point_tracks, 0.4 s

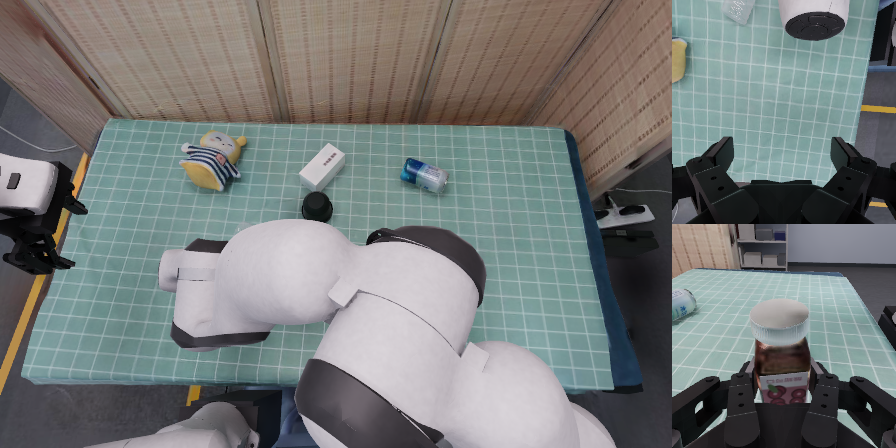R -15 117 786, 92 10 38, 6 92 -38, 39. L -431 21 592, 1 37 93, 3 93 -37, 85. Camera 889, -1 -37 -93
0: (275.0, 275.2, 0.740)
1: (328.3, 264.6, 0.797)
2: (329.7, 291.2, 0.775)
10: (12.0, 206.5, 0.481)
11: (66.0, 268.1, 0.572)
12: (81.3, 207.9, 0.611)

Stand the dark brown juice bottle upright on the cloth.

0: (274.2, 275.7, 0.748)
1: (327.3, 274.2, 0.799)
2: (327.6, 283.3, 0.791)
10: (12.2, 206.4, 0.481)
11: (66.0, 268.1, 0.572)
12: (81.4, 208.0, 0.612)
